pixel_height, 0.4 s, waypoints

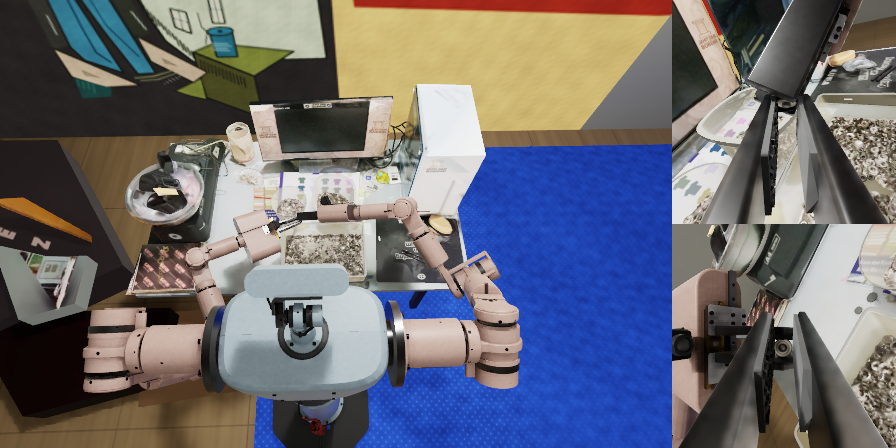R -96 1074 630, -92 37 14, 39 80 45, 9. L -116 1088 621, 85 19 49, 43 28 -86, 9. Camera 1278, 1 87 49, 100 -1 0

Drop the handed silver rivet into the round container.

R303217203500500500517 L296221189500500500491
